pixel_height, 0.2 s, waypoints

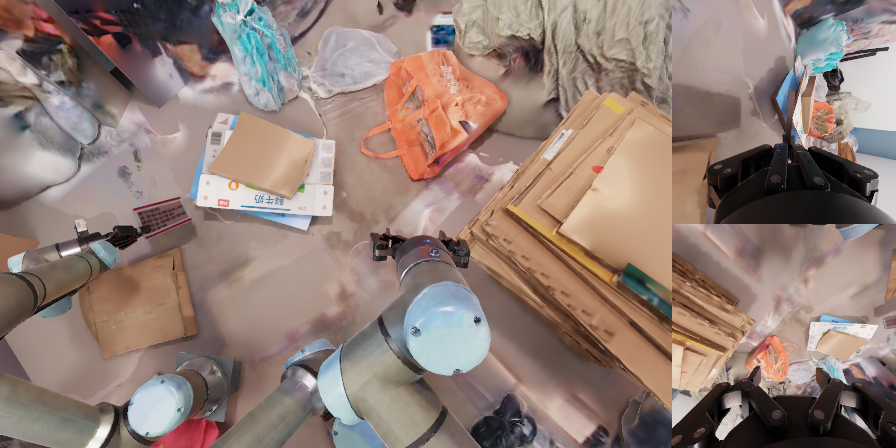R 97 622 131, 5 87 49, -100 1 9, 87. L -645 1042 245, 74 49 45, 44 -87 22, 4. Camera 1255, -6 97 24, 100 6 0

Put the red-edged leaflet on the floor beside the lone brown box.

L137232175493512505496
